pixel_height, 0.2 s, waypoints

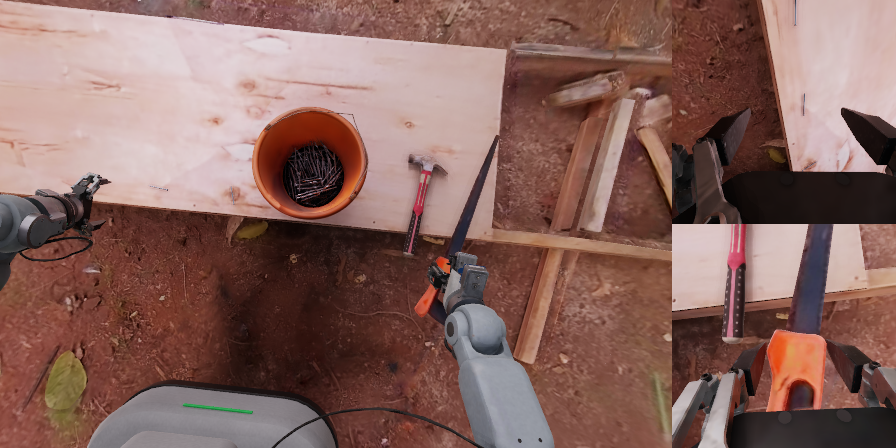R 270 1096 -27, 7 93 37, 99 -1 -17, 62. L -518 1027 119, 6 97 23, 24 -24 94, 91. Camera 1166, 0 100 7, 100 0 0

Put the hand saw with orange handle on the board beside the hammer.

R459234076502497499460 L107201139500500500499
